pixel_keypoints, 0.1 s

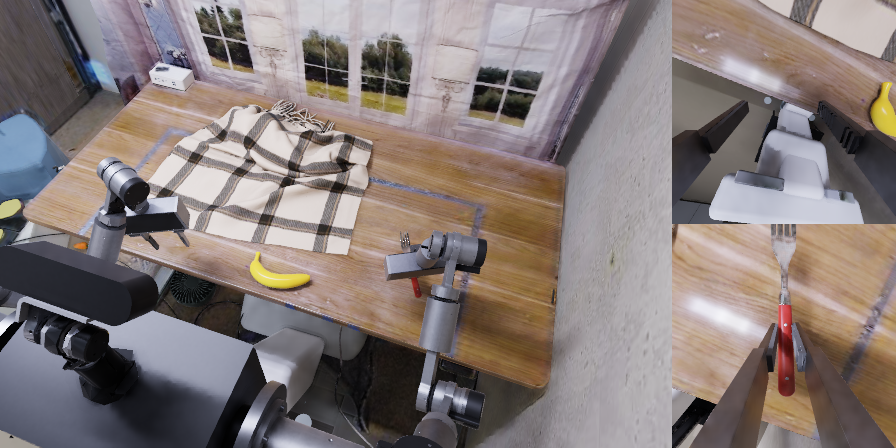R 194 128 1166, 3 29 96, 99 -13 1, 14. L -413 50 1176, 8 50 86, 100 -9 -3, 71. Camera 1067, 0 -60 -80

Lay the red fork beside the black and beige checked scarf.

R555560504552576504560577501 L340491498374526498342542488
